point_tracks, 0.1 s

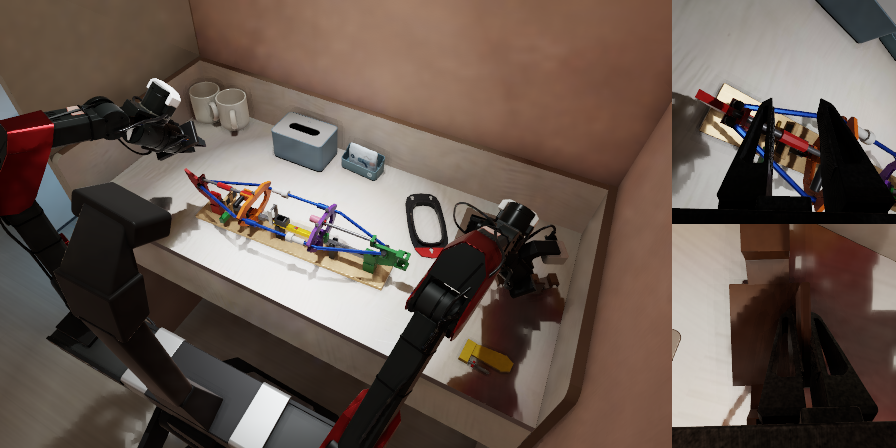R 408 131 973, 64 49 59, -1 77 -64, 5. L -309 -173 1036, 33 1 94, 90 -32 -31, 24. Camera 854, 0 -67 -74
0: (506.9, 261.1, 0.902)
1: (529.4, 281.6, 0.981)
2: (532.4, 291.8, 0.965)
10: (160.7, 136.2, 0.923)
11: (205.7, 142.8, 1.030)
12: (189.9, 150.1, 1.043)

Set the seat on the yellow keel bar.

0: (495.4, 242.0, 0.879)
1: (519.4, 261.3, 0.960)
2: (522.5, 269.5, 0.948)
10: (160.7, 136.1, 0.923)
11: (205.7, 142.7, 1.030)
12: (189.9, 150.0, 1.043)
